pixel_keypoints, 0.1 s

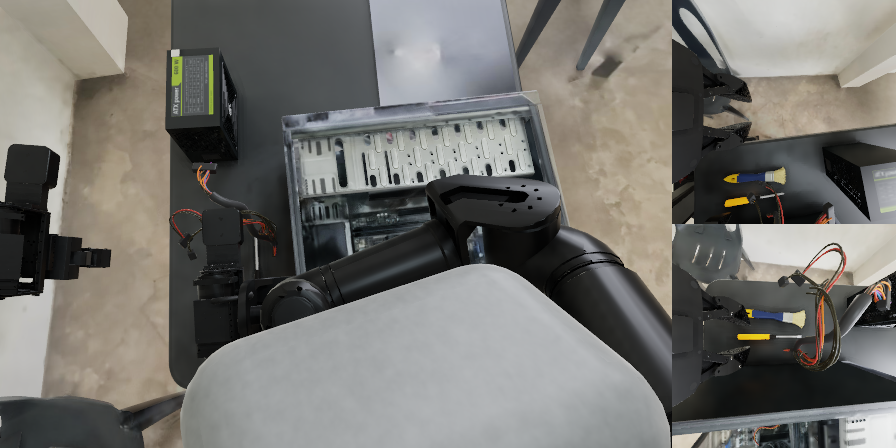R -138 122 797, -2 7 100, 100 -7 3, 41. L -388 50 752, -12 7 99, 99 7 12, 38. Camera 887, 0 -24 -97

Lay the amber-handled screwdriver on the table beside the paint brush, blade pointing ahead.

R401620478395611481434607481 L216548500269550500233546500
